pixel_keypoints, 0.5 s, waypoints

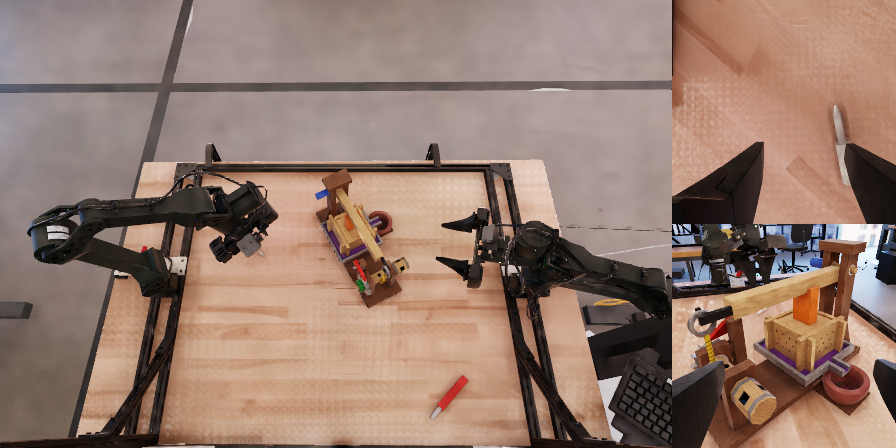R 248 43 930, -94 -13 31, 26 -87 41, 78. L -198 36 1033, 33 31 89, -76 65 6, 41. Camera 1043, -1 -43 -90

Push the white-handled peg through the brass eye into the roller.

R663540500604559498610498502 L385471557395525529413497553
